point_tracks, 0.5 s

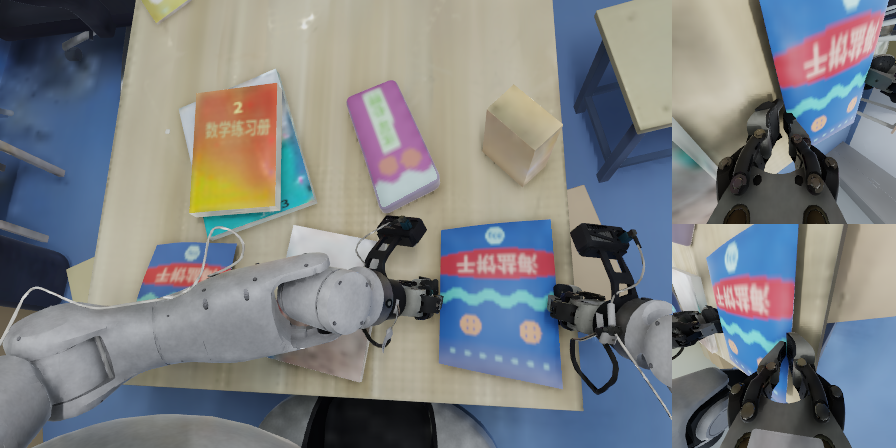R 317 114 798, -30 -9 95, 95 8 31, 0. L 157 119 838, 70 12 70, 70 6 -71, 0. Camera 869, -22 -25 -94
0: (615.5, 323.1, 0.684)
1: (545.4, 301.2, 0.795)
2: (556.6, 301.7, 0.801)
10: (388.1, 299.3, 0.754)
11: (442.8, 301.7, 0.831)
12: (432.0, 299.6, 0.845)

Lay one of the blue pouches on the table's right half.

0: (626.8, 323.0, 0.682)
1: (554.0, 301.1, 0.792)
2: (565.0, 301.6, 0.798)
10: (378.7, 301.2, 0.753)
11: (435.3, 303.8, 0.828)
12: (424.7, 301.6, 0.843)
